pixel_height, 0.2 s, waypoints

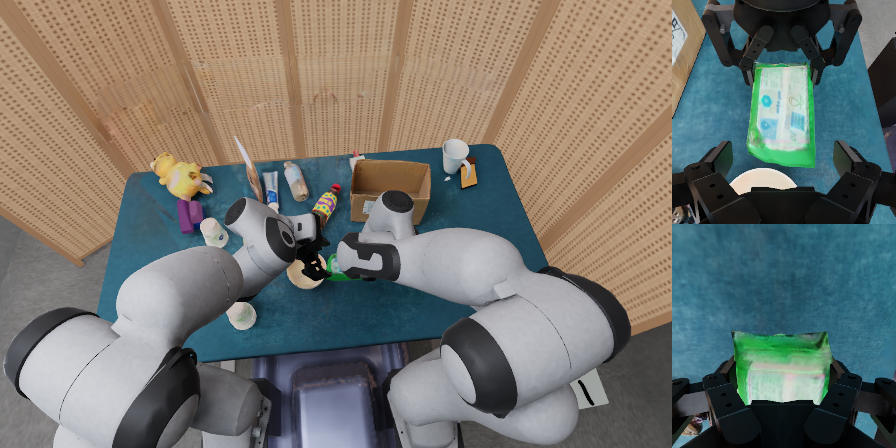R 65 990 439, -17 99 -1, 7 0 -100, 68. L -40 935 432, 56 83 4, 7 0 -100, 85. Camera 1120, -1 86 50, 100 2 0

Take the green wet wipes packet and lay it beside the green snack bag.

R364265130500499501460 L332261159500500501499
